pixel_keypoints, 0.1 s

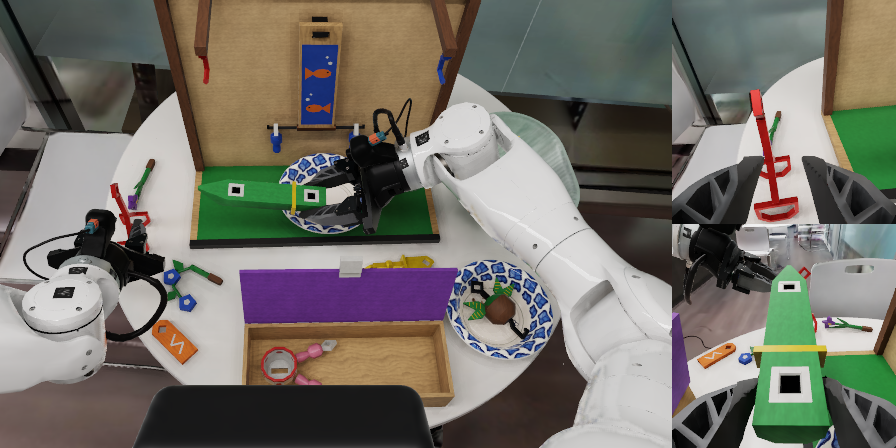R -44 -34 827, -94 21 27, -3 -84 54, 35. L -317 -3 828, -10 -54 84, 99 4 15, 25. Camera 847, 6 -53 -84

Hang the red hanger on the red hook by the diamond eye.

R547439501471474514471458491 L268565505302496505274496507
